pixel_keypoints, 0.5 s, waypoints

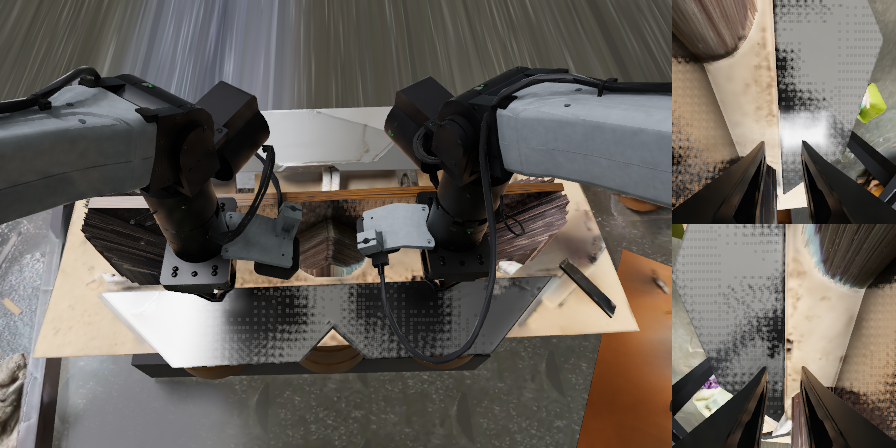R 122 55 563, -1 57 82, -5 -82 57, 35. L -138 63 548, -1 56 83, 4 83 -55, 39. Camera 547, 1 -49 -87

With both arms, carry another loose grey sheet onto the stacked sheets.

R624492522606607518599555512 L363506535383621530387566520
